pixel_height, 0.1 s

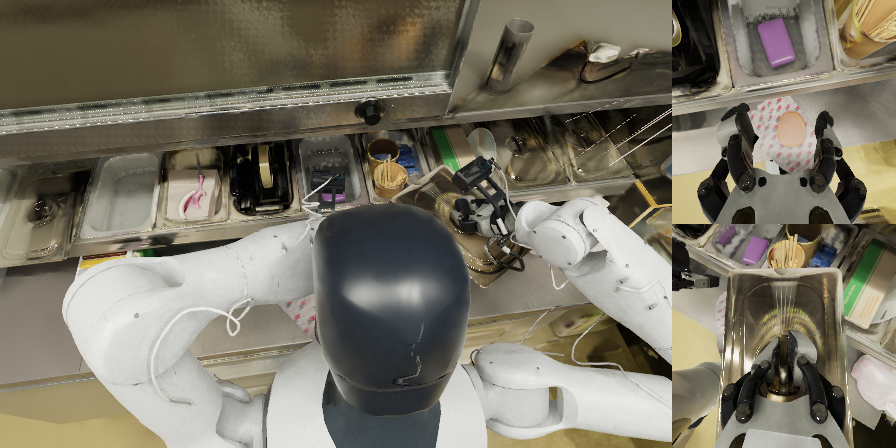R 251 672 459, -47 65 60, 79 0 61, 9. L -2 740 477, 2 72 70, 100 0 -3, 83. Camera 1017, 0 84 54, 100 0 0

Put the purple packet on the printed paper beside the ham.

R456212345500500500491 L334199294506491500499
